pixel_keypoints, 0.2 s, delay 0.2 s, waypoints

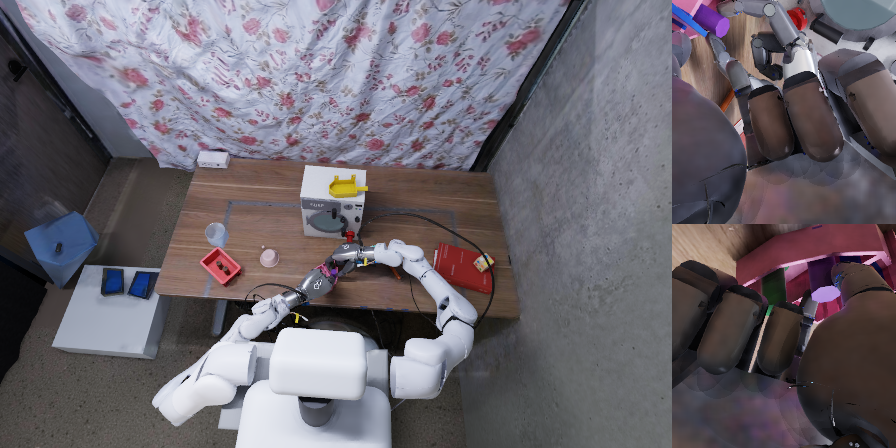R -8 197 1441, -26 68 68, 68 63 -37, 18, tips -59 -148 230, -61 -177 229, -25 -141 141, -5 -144 132, 11 -151 128. L -46 223 1362, 4 -11 99, 65 -75 -11, 30, tips -71 144 216, -71 185 220, -35 149 126, -21 153 116, -2 162 108. Camera 1383, 2 -52 -86

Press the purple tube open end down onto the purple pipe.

R507543495495564496503577492t498503501i499498501 L477584472490559469486582473t500501500i500499500m500500500
